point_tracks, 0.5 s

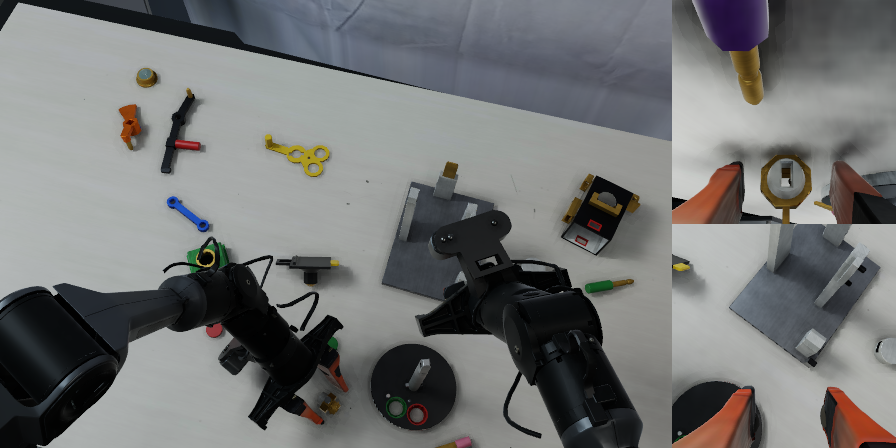R 158 77 743, -8 -4 100, 95 -31 6, 37. L -14 233 858, 51 68 53, 60 -72 34, 46. Camera 895, 0 -42 -91
0: (509.5, 308.4, 0.623)
1: (450.1, 298.9, 0.741)
2: (496.4, 283.3, 0.745)
10: (274.5, 347.2, 0.795)
11: (340.2, 379.2, 0.870)
12: (310.2, 419.7, 0.847)

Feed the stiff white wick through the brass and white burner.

0: (509.7, 308.5, 0.623)
1: (450.0, 298.9, 0.741)
2: (496.5, 283.3, 0.745)
10: (276.2, 348.8, 0.797)
11: (340.6, 382.6, 0.871)
12: (312.5, 419.6, 0.850)
